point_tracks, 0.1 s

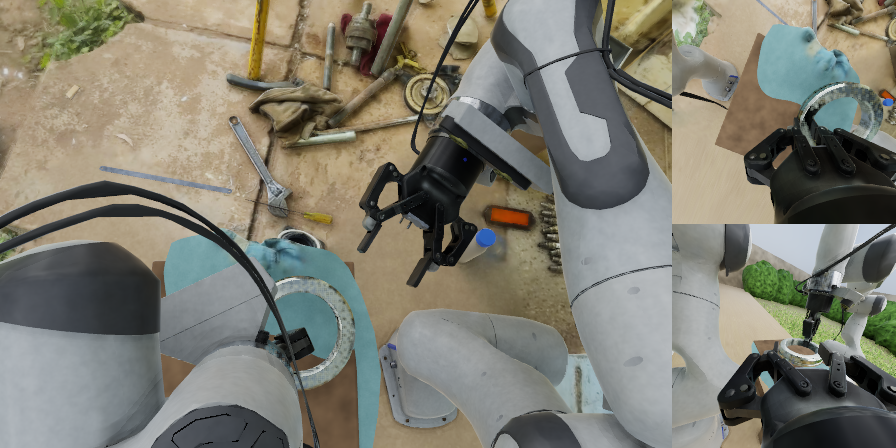R 61 48 526, -53 83 -18, -81 -56 -19, 71. L -96 159 548, -12 11 99, 90 -41 15, 22. Camera 1016, 10 -28 -95
0: (438.8, 182.0, 0.547)
1: (418.4, 286.1, 0.534)
2: (357.3, 244.1, 0.517)
10: (249.8, 376.3, 0.429)
11: (272.7, 346.4, 0.551)
12: (240.5, 362.3, 0.545)

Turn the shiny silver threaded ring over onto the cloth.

0: (438.8, 181.8, 0.547)
1: (418.4, 285.9, 0.534)
2: (357.6, 244.1, 0.517)
10: (238.1, 408.6, 0.402)
11: (264.9, 350.0, 0.520)
12: (248.3, 355.9, 0.521)
